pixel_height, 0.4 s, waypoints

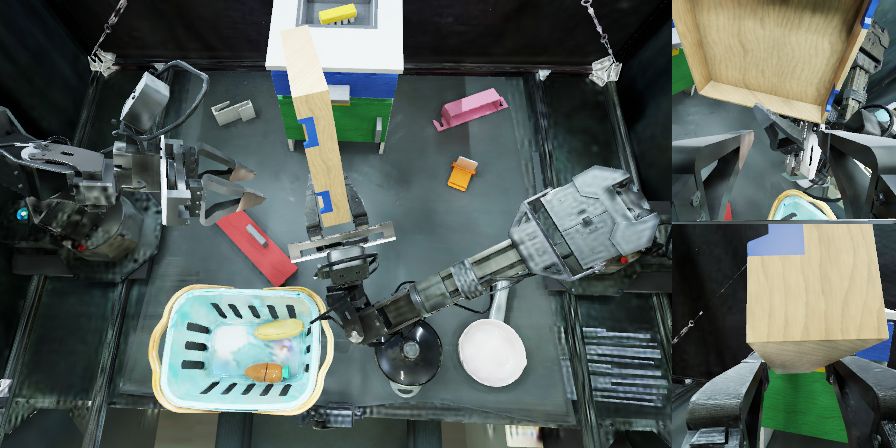R -18 518 257, -21 -35 91, 98 -6 21, 36. L -112 459 219, 91 38 15, 35 -52 -78, 51. Camera 777, -1 94 34, 100 1 0

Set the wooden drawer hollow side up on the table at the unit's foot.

R326182260501499501464 L269183347517499475495
